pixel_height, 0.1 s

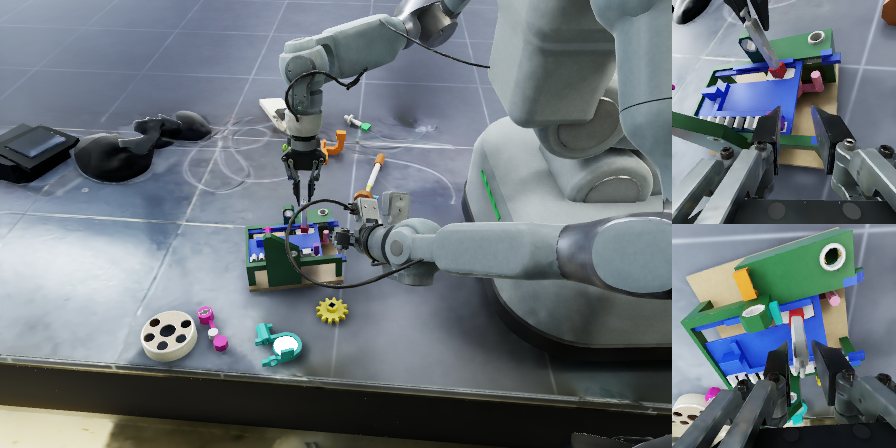R -71 730 918, -2 97 -23, 100 1 -7, 20. L -1 747 825, -45 55 70, 89 33 30, 24. Camera 873, 0 65 76, 100 0 0

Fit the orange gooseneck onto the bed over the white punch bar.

R305195153506499501500 L336236127500500500499
